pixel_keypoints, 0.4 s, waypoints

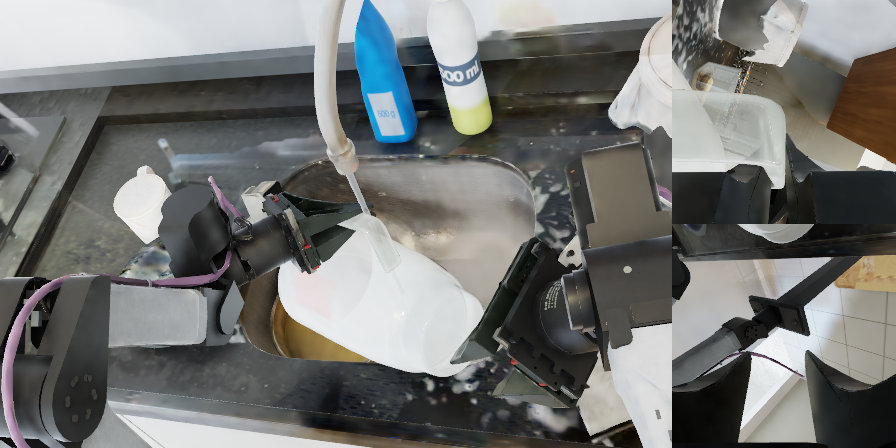R 127 120 662, -32 25 91, 79 60 11, 44. L 28 -14 881, 87 -44 20, -33 -84 -43, 8. Camera 847, -29 -57 -77

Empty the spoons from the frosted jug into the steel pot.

R731687502617675501679747501 L428541512516457520522480513
